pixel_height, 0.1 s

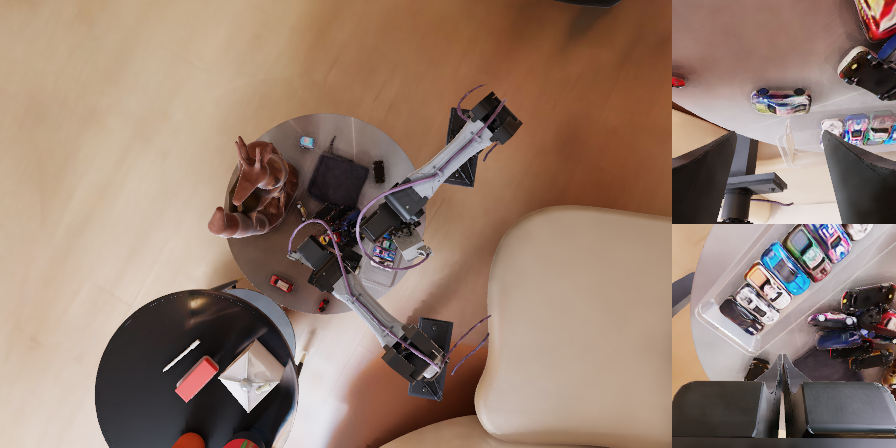R 129 1168 72, 10 97 -24, -88 -2 -47, 0. L 15 1224 -86, 2 100 -1, 46 0 89, 78. Camera 1290, -1 100 4, 100 1 0

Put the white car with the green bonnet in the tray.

R390216122 L348273043501500500501
